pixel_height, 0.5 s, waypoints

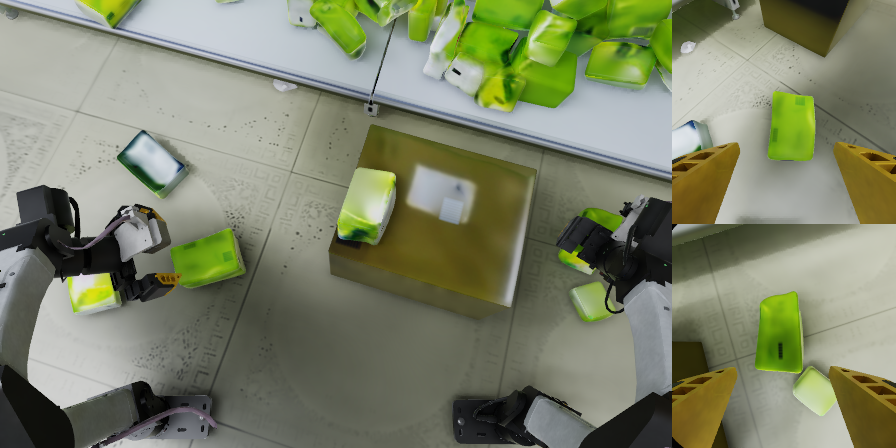R 461 784 215, 28 87 40, 83 0 -56, 94. L -291 759 209, 64 72 27, 37 1 -93, 93. Camera 891, 0 95 32, 100 0 0

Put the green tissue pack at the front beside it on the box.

R601250107500500500500 L170258111504507490501
